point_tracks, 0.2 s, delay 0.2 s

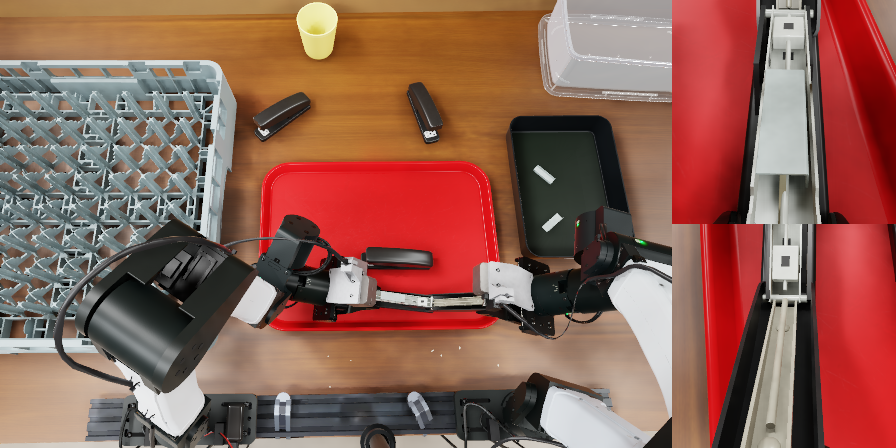R 229 121 704, -58 25 78, 9 -93 36, 27. L 59 122 768, 88 24 41, -11 94 -31, 29. Camera 785, 0 -31 -95
0: (560.6, 292.8, 0.610)
1: (485.9, 318.4, 0.695)
2: (485.1, 288.0, 0.712)
10: (306.3, 284.0, 0.720)
11: (370.3, 311.8, 0.761)
12: (372.8, 282.7, 0.776)

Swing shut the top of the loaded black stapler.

0: (547.5, 281.4, 0.586)
1: (466.9, 303.8, 0.669)
2: (467.2, 273.8, 0.683)
10: (306.2, 282.6, 0.720)
11: (370.8, 300.3, 0.768)
12: (371.5, 288.4, 0.774)
